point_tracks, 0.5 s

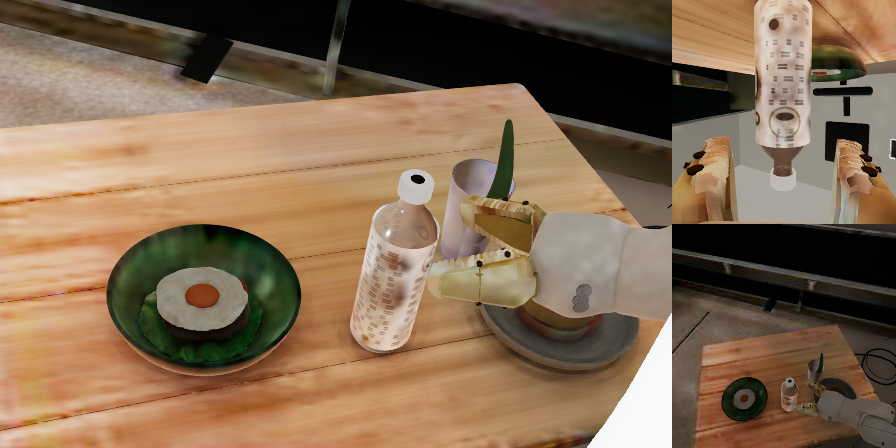R 108 18 820, -93 -14 35, -36 59 -72, 96. Camera 704, 13 -73 -67
0: (580.8, 263.5, 0.778)
1: (466.3, 207.6, 0.861)
2: (433.1, 282.4, 0.778)

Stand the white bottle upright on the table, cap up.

0: (596.4, 262.6, 0.769)
1: (479.5, 206.3, 0.854)
2: (447.0, 281.9, 0.770)
